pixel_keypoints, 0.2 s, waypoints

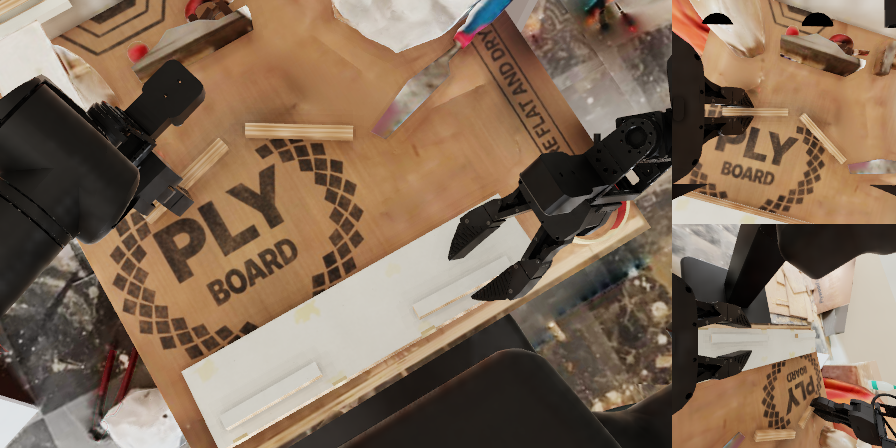R 152 54 937, -55 56 62, -46 -82 34, 46. L -198 -39 1009, 6 12 99, 72 69 -13, 15. Camera 1006, 0 -17 -99

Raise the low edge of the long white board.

R705495519643611521621558514 L302416472337454476327436474
